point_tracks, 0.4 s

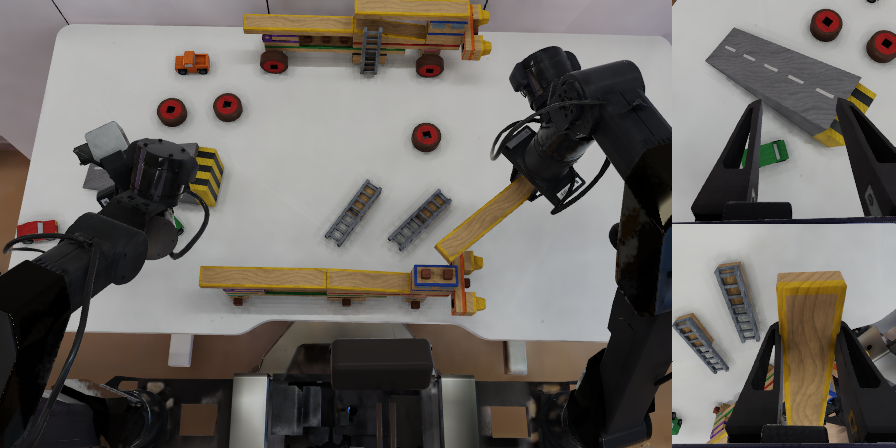R 267 -52 828, -1 33 95, 63 74 -25, 31. L -273 -73 817, -34 -44 83, 88 -46 11, 47. Camera 954, 0 -32 -95
0: (554.7, 149.6, 0.715)
1: (511.6, 174.5, 0.835)
2: (537.1, 200.4, 0.822)
10: (146.8, 207.7, 0.717)
11: (163.0, 160.8, 0.820)
12: (119.1, 182.6, 0.813)

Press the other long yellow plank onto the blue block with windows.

0: (531.8, 169.5, 0.691)
1: (499.6, 199.1, 0.807)
2: (507.5, 211.2, 0.801)
10: (147.1, 207.8, 0.717)
11: (163.2, 160.9, 0.821)
12: (119.2, 182.6, 0.813)
